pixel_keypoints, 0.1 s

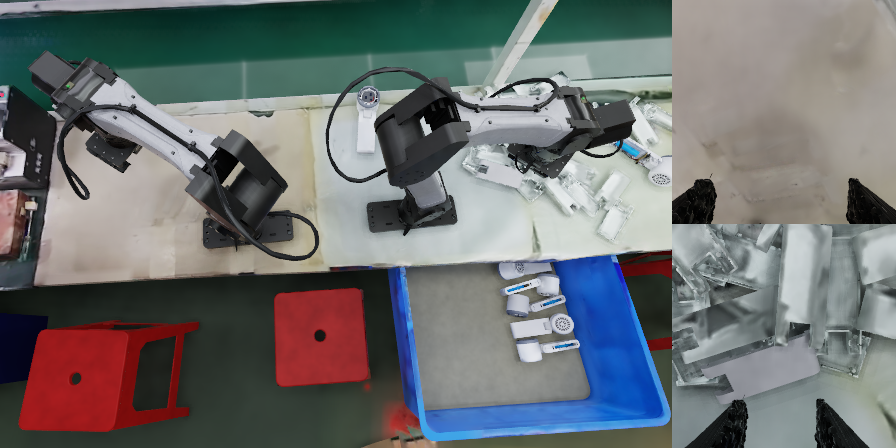R 397 -135 802, 21 1 98, 80 57 -18, 35. L -391 -146 750, -27 12 95, 51 -82 25, 64. Camera 859, 0 -28 -96

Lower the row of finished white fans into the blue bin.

R694362515663373514688396514 L257369470291373475262429473
